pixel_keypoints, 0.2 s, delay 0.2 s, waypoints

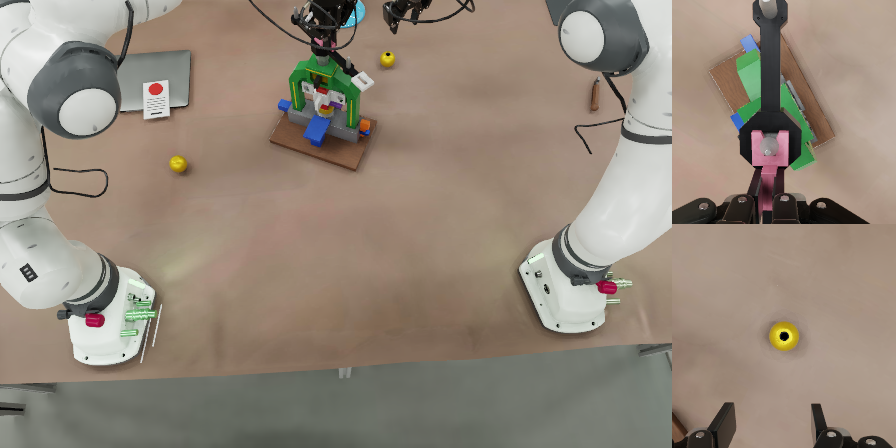R 174 -512 1167, -2 29 96, 86 -48 17, 58. L -14 -387 963, 1 40 91, 78 -58 25, 10. Camera 1057, -1 -41 -91

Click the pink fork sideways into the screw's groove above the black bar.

R576150500556211500579195499 L489151504494220502487227505
